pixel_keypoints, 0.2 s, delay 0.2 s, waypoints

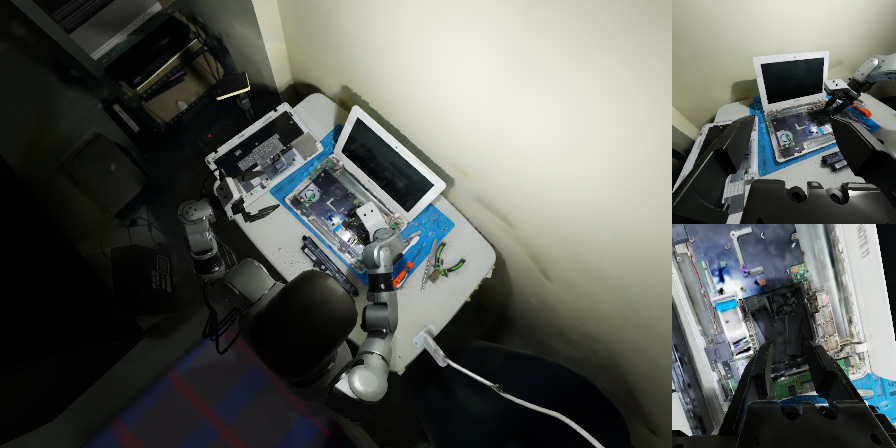R 94 14 981, -20 -19 96, 87 -48 9, 34. L -158 -78 815, 88 -35 31, 42 89 -18, 82. Camera 1004, 0 -18 -98

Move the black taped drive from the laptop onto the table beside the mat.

R548520503524513502543496502
